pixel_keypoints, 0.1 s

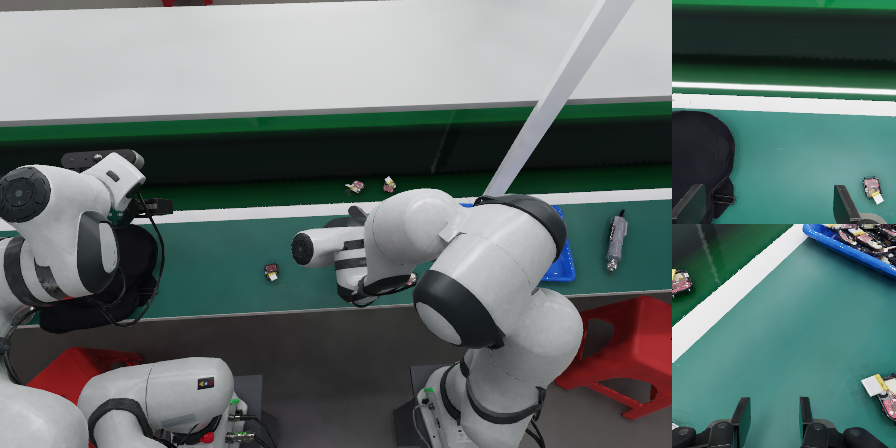R 109 59 1158, 52 2 85, 61 69 -39, 39. L -395 -25 839, -5 2 100, 100 -8 5, 90. Camera 1113, 1 -48 -88

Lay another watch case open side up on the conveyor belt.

R535540478540530487556554486
